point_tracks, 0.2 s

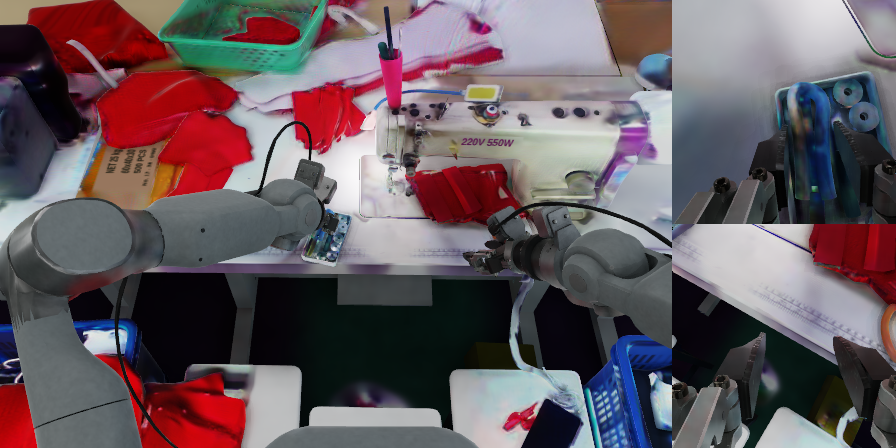R 248 47 1010, -28 0 96, 88 -41 25, 47. L -26 -3 1166, 15 9 98, 93 32 -17, 30. Camera 990, -2 -56 -83
0: (517.4, 254.6, 0.894)
1: (462.0, 259.0, 1.001)
2: (493.0, 242.9, 1.018)
10: (311.9, 216.7, 1.047)
11: (334.8, 226.5, 1.161)
12: (312.0, 218.7, 1.170)

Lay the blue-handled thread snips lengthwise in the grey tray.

0: (517.6, 254.6, 0.895)
1: (462.2, 258.9, 1.001)
2: (493.0, 242.9, 1.018)
10: (312.3, 218.0, 1.052)
11: (332.4, 226.7, 1.167)
12: (314.8, 220.7, 1.174)
